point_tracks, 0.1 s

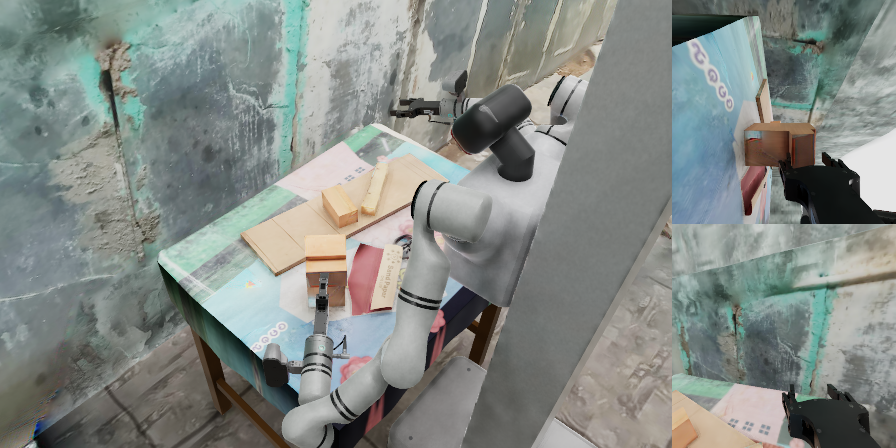R 191 -347 1614, -85 -12 52, 48 -59 65, 64. L -25 142 1165, 6 -68 73, 0 -73 -68, 63. Camera 1040, 0 -73 -69
0: (437.9, 108.2, 1.552)
1: (394.0, 114.2, 1.587)
2: (405.6, 101.5, 1.642)
10: (320.0, 336.3, 1.077)
11: (324.0, 277.1, 1.137)
12: (324.6, 302.1, 1.193)

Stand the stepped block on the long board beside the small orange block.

10: (319.3, 337.2, 1.080)
11: (323.1, 277.7, 1.138)
12: (323.7, 302.7, 1.196)
